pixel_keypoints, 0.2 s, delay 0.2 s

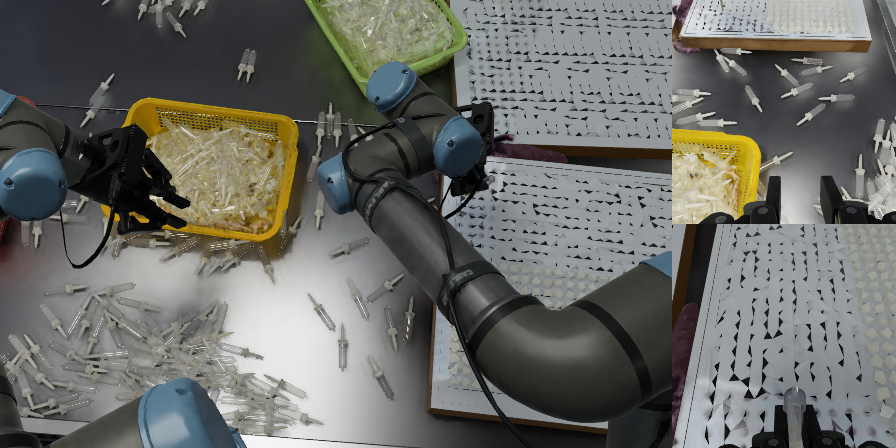R 250 -74 1276, 57 41 71, -10 90 -43, 12. L -236 -17 1107, 63 38 68, -8 90 -43, 29. Camera 1273, 0 -43 -90

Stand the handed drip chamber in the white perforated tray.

R614390572669417536668431541 L177430476253503470261454472
